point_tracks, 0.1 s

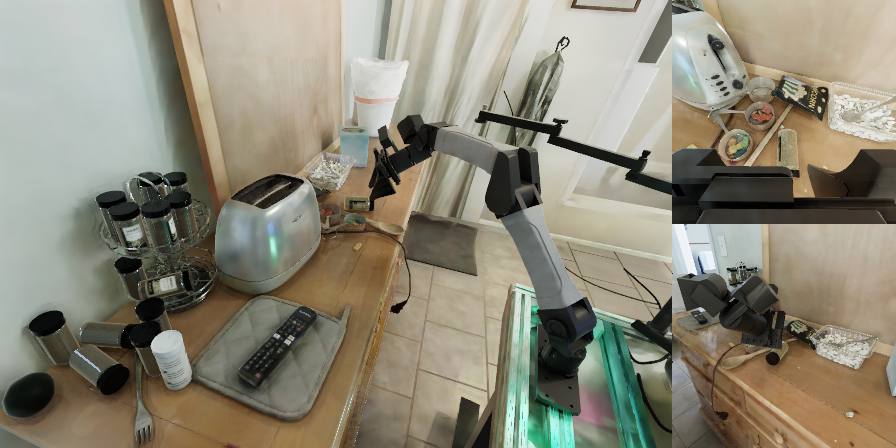R 110 -97 980, -84 42 35, 4 -59 81, 68. Camera 511, 4 -84 -54
0: (410.2, 172.0, 0.938)
1: (373.9, 199.2, 0.945)
2: (372.4, 184.0, 1.015)

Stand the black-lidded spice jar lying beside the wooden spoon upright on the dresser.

0: (402.5, 178.7, 0.959)
1: (367.3, 205.7, 0.968)
2: (366.5, 190.4, 1.038)
